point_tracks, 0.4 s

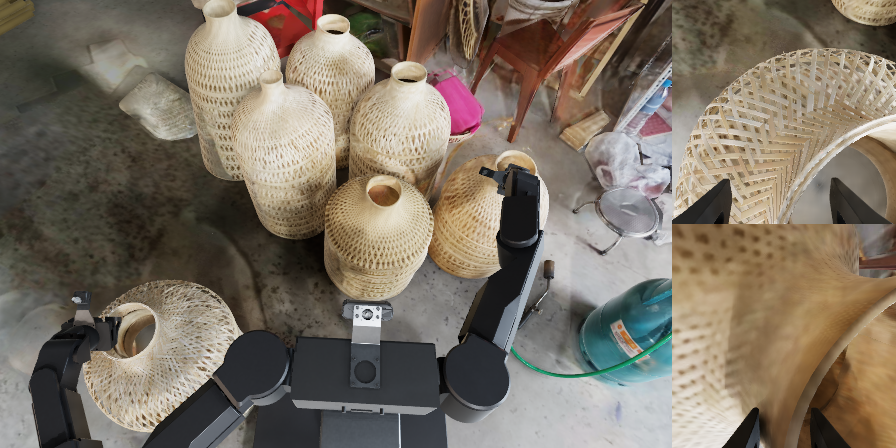R 580 -141 1362, 27 -9 96, 34 -92 -19, 25. L -550 235 979, -4 -15 99, 100 -1 4, 49. Camera 1683, 0 -51 -86
0: (514.7, 181.6, 1.247)
1: (506.6, 188.1, 1.366)
2: (512.2, 175.5, 1.358)
10: (78.1, 343.4, 0.860)
11: (122.0, 321.3, 0.980)
12: (92.6, 322.0, 0.978)

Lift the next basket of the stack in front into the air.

0: (515.6, 181.2, 1.232)
1: (507.7, 187.7, 1.350)
2: (510.1, 182.1, 1.348)
10: (63.6, 344.7, 0.805)
11: (112.4, 320.6, 0.925)
12: (80.7, 321.2, 0.922)
